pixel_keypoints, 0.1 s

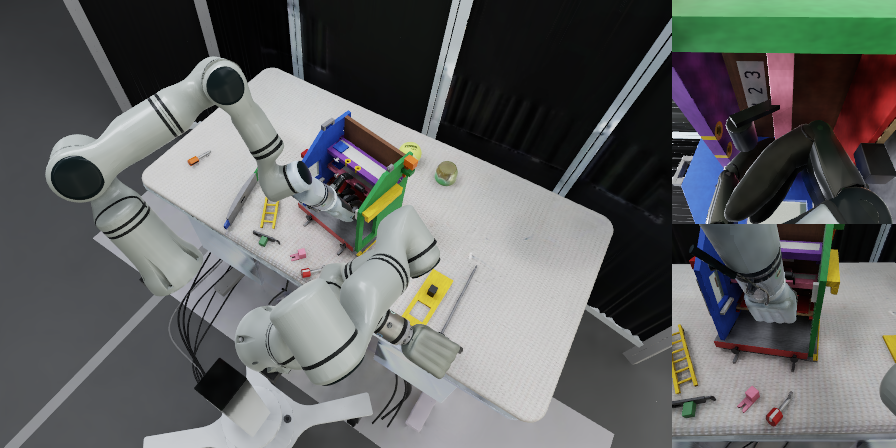R 230 257 969, 40 -15 90, 84 45 -30, 34, tips -17 95 113, -33 123 135, -29 87 77, -41 86 60, -60 81 54. L 39 -115 1089, 25 -83 51, 2 53 85, 11, tips 14 97 105, 40 108 134, 36 84 80, 48 85 63, 64 81 53. Camera 976, 0 -55 -83

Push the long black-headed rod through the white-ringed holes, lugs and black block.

R591706507591661507615682505m500500500 L504490500515436496516428505t500500500i500500500l500500500
